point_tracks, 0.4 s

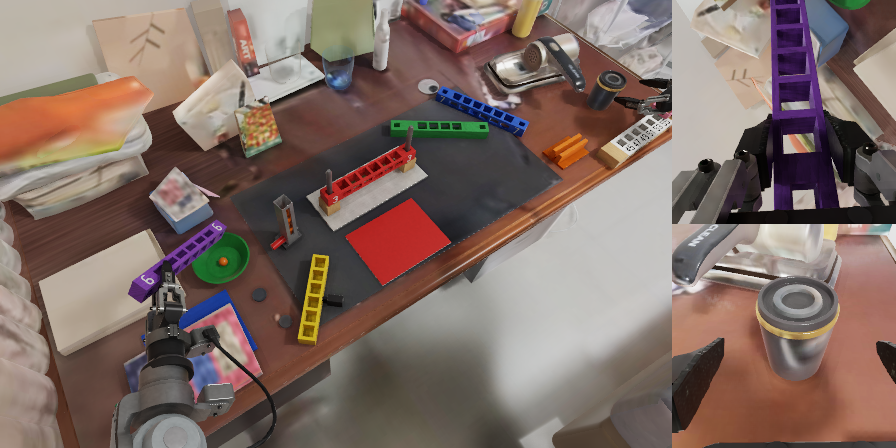R 703 -324 1050, -53 -40 74, 80 -52 30, 99. L -286 82 716, -30 -67 67, -48 72 50, 32. Camera 814, -1 -52 -86
0: (682.9, 99.5, 0.961)
1: (611.7, 100.8, 1.032)
2: (641.7, 79.8, 1.068)
10: (165.4, 335.1, 0.635)
11: (158.3, 283.7, 0.729)
12: (167.0, 262.9, 0.703)

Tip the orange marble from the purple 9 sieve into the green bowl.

0: (683.0, 99.5, 0.961)
1: (611.7, 100.9, 1.032)
2: (641.8, 79.8, 1.068)
10: (168.3, 295.0, 0.634)
11: (179.2, 246.8, 0.733)
12: (181.6, 238.0, 0.723)
